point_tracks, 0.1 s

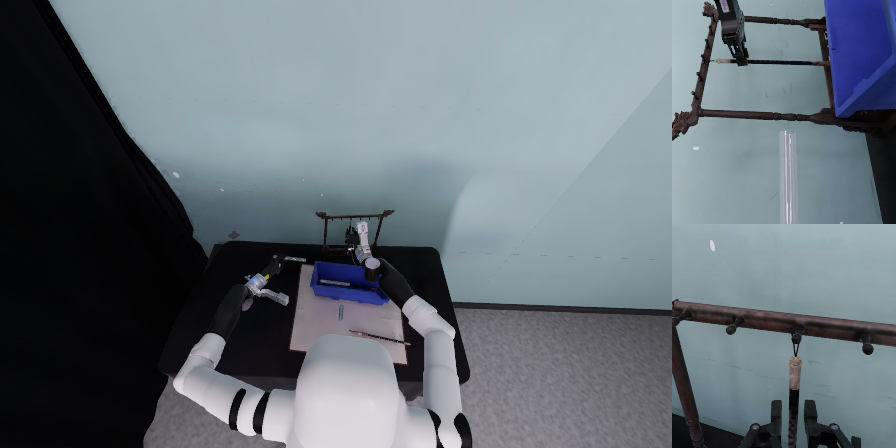R 68 32 1298, -28 -59 76, 96 -19 21, 18. L -232 153 1268, 57 -55 60, -3 72 69, 14. Camera 1262, 2 -66 -75
0: (359.9, 248.0, 1.207)
1: (346.8, 231.9, 1.294)
2: (354.8, 230.2, 1.303)
10: (264.7, 276.0, 1.195)
11: (284.5, 260.7, 1.279)
12: (283.8, 255.8, 1.256)

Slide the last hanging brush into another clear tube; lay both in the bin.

0: (359.2, 246.3, 1.214)
1: (346.2, 230.2, 1.301)
2: (354.2, 228.6, 1.309)
10: (264.7, 276.0, 1.195)
11: (284.3, 259.6, 1.274)
12: (283.9, 256.8, 1.261)
